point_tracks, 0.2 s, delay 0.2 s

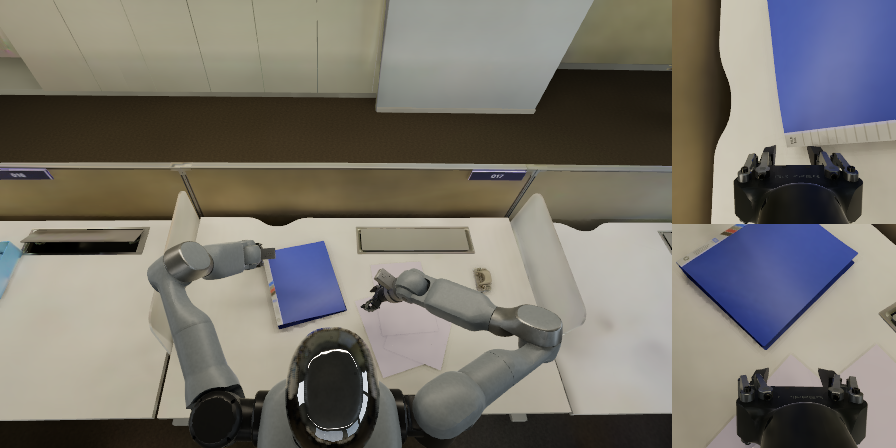R 112 276 1416, -39 30 87, 52 -71 48, 69. L -301 126 1557, -1 8 100, 8 99 -8, 45. Camera 1502, 3 -57 -82
0: (382.7, 294.6, 1.312)
1: (360.5, 308.9, 1.395)
2: (372.1, 289.5, 1.437)
10: (255.7, 255.3, 1.437)
11: (262.1, 263.2, 1.554)
12: (261.0, 247.3, 1.559)

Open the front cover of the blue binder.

0: (374.8, 287.0, 1.336)
1: (355.7, 303.2, 1.419)
2: (364.4, 285.3, 1.459)
10: (255.7, 255.3, 1.437)
11: (262.0, 263.1, 1.554)
12: (261.0, 247.3, 1.559)
